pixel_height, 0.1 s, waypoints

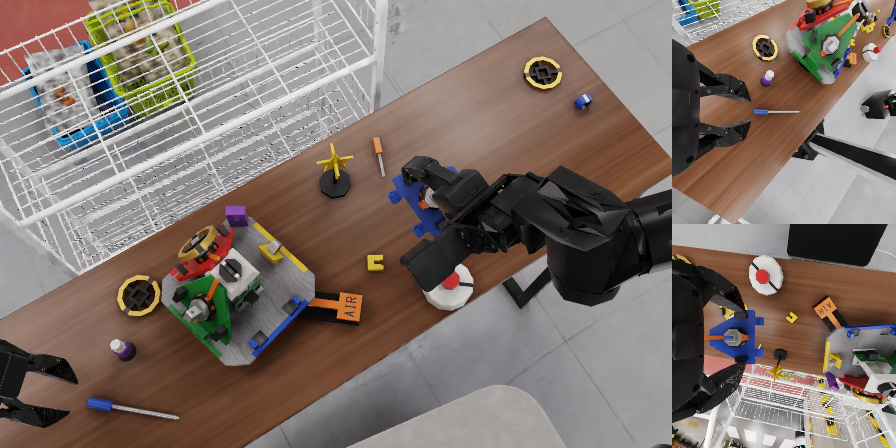R 125 931 389, -31 86 40, -58 -51 63, 90. L -376 990 120, 46 88 -7, -17 0 -99, 36. Camera 1089, 0 93 36, 100 0 0

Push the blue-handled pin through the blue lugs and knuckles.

R404217159510476492484 L067396099500500500501
